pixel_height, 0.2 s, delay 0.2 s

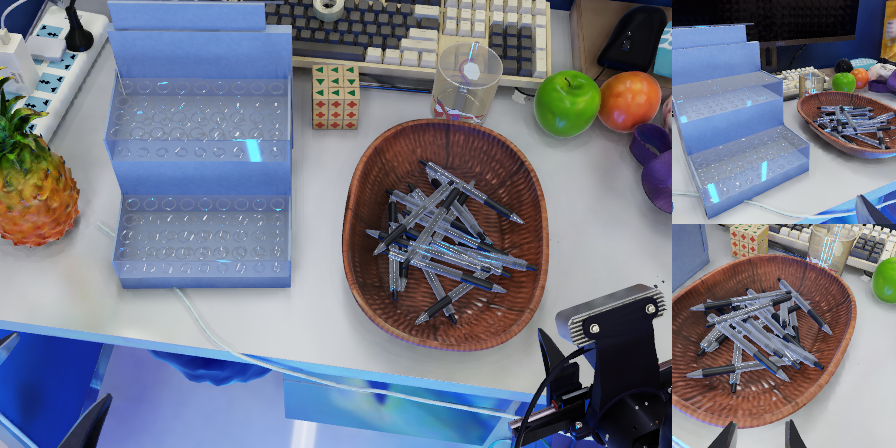R 220 592 275, -28 40 87, 94 -9 34, 22. L -195 539 211, 52 2 85, 85 1 -52, 88. Camera 724, 3 83 55, 100 -4 0

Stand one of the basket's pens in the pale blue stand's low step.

R527298132497487463499
